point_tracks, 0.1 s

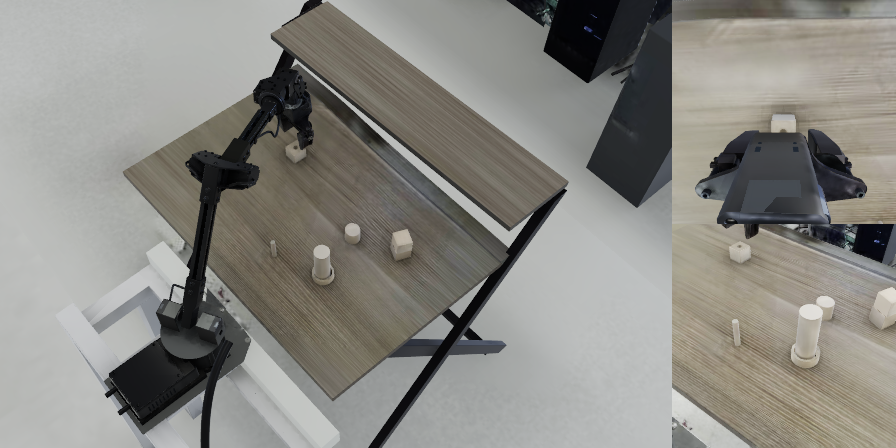R -78 -178 1557, 6 52 85, 63 65 -43, 47. Camera 1283, -1 -54 -84
0: (289.9, 93.3, 1.454)
1: (286.0, 123.3, 1.571)
2: (306.8, 143.8, 1.542)

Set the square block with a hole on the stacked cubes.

0: (290.3, 95.2, 1.460)
1: (284.2, 126.2, 1.576)
2: (305.0, 147.1, 1.546)
